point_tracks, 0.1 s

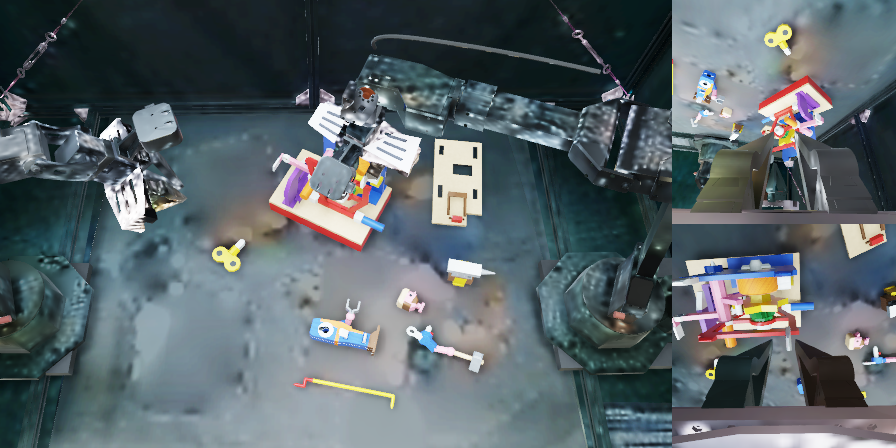R 41 -82 904, -3 45 89, 86 47 -21, 21. L -220 -46 835, 57 17 80, -36 -83 43, 18. Camera 961, 1 -45 -89
0: (369.4, 121.4, 0.797)
1: (351.1, 163.4, 0.908)
2: (374.9, 175.9, 0.899)
10: (101.3, 170.0, 0.739)
11: (174.6, 180.2, 0.844)
12: (181.2, 202.1, 0.827)

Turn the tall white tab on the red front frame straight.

0: (369.5, 129.2, 0.810)
1: (353.2, 170.3, 0.921)
2: (376.0, 182.1, 0.912)
10: (101.4, 169.7, 0.739)
11: (174.7, 180.2, 0.843)
12: (181.2, 201.8, 0.827)
